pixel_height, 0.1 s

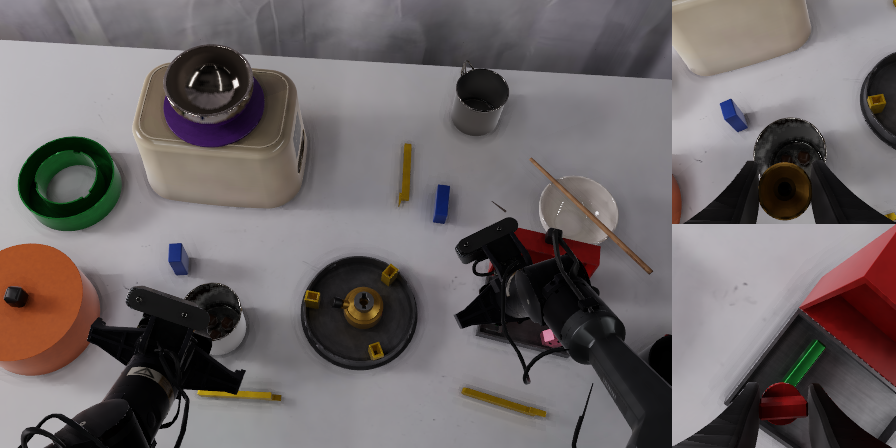R 227 906 327, 0 96 29, 91 -12 39, 26. L -169 768 246, 9 69 71, 94 19 -30, 27. Camera 981, 0 90 44, 100 0 0

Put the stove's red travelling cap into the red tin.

R529292080508524503490 L187323213500500500473
